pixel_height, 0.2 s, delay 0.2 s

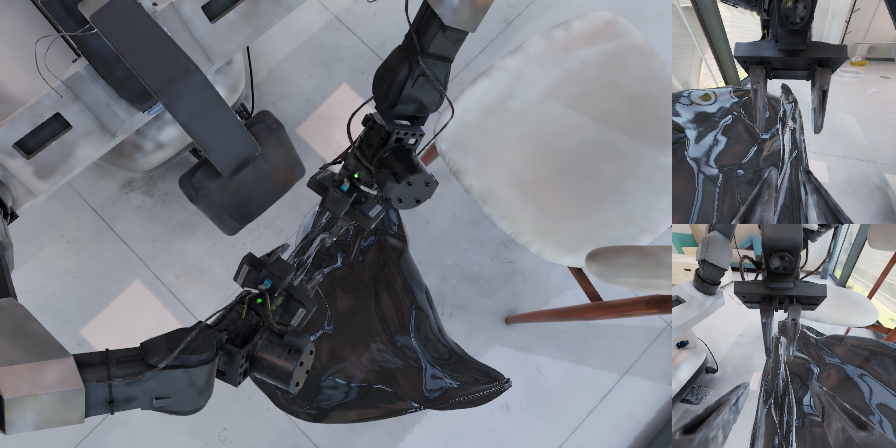R -51 727 61, 43 70 57, 81 -2 -59, 58. L -20 738 105, -46 64 -62, -80 0 60, 19. Camera 1253, 0 99 16, 100 0 0

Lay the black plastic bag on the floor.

R306256513500499501501 L323234515500500500481
